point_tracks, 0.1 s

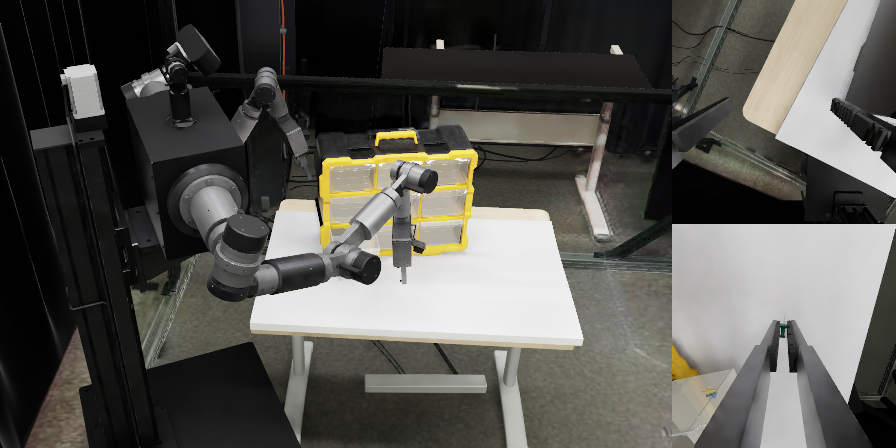R 169 133 1969, 8 82 56, -8 57 -82, 7. L -96 -161 2267, 27 72 64, 40 52 -76, 92. Camera 1286, 0 -83 -56
0: (402.5, 238.4, 1.902)
1: (404.2, 274.3, 1.980)
2: (404.0, 281.2, 1.958)
10: (289.2, 134.2, 2.190)
11: (309.6, 176.8, 2.224)
12: (295.3, 158.6, 2.309)

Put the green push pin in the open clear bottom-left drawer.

0: (401.1, 234.4, 1.900)
1: (403.6, 270.8, 1.977)
2: (404.1, 275.9, 1.961)
10: (289.2, 134.2, 2.190)
11: (309.6, 176.8, 2.224)
12: (295.2, 158.6, 2.309)
